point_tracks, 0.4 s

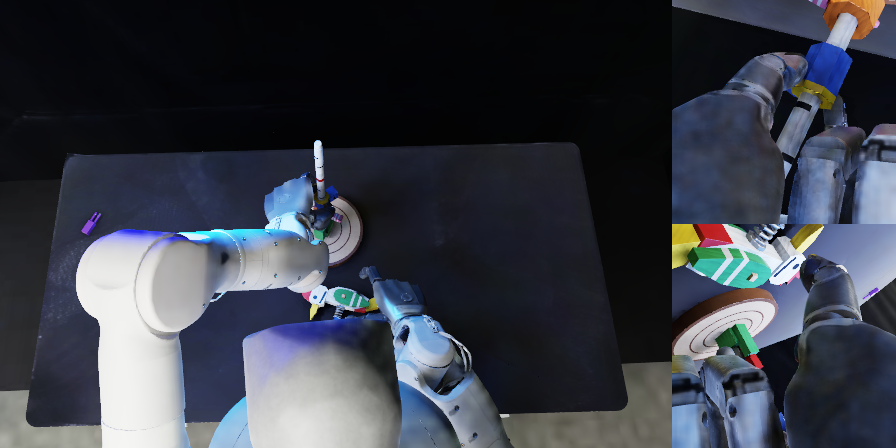R 50 150 1171, -45 15 88, -32 89 -32, 78, tips -58 -51 203, -58 -144 203, -26 -75 100, -5 -78 94, 13 -85 83. L -27 -47 1147, 37 1 93, -63 -73 25, 24, tips -42 80 195, -43 115 197, -25 76 99, -4 79 94, 15 84 84. Camera 1231, -1 -36 -93
0: (394.5, 298.1, 1.066)
1: (369.1, 277.8, 1.187)
2: (353.5, 324.4, 1.156)
3: (-0.058, -0.051, 0.203)
4: (-0.058, -0.144, 0.203)
5: (-0.026, -0.075, 0.100)
6: (-0.005, -0.078, 0.094)
7: (0.013, -0.085, 0.083)
10: (294.7, 196.4, 1.036)
11: (314.5, 191.2, 1.153)
12: (328.9, 207.9, 1.142)
13: (-0.042, 0.080, 0.195)
14: (-0.043, 0.115, 0.197)
15: (-0.025, 0.076, 0.099)
16: (-0.004, 0.079, 0.094)
17: (0.015, 0.084, 0.084)

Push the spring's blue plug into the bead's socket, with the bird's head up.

0: (394.5, 298.5, 1.071)
1: (368.3, 281.3, 1.190)
2: (354.9, 321.5, 1.163)
3: (-0.055, -0.058, 0.203)
4: (-0.054, -0.137, 0.203)
10: (294.8, 196.3, 1.035)
11: (318.5, 195.7, 1.150)
12: (325.0, 203.2, 1.145)
14: (-0.043, 0.114, 0.197)
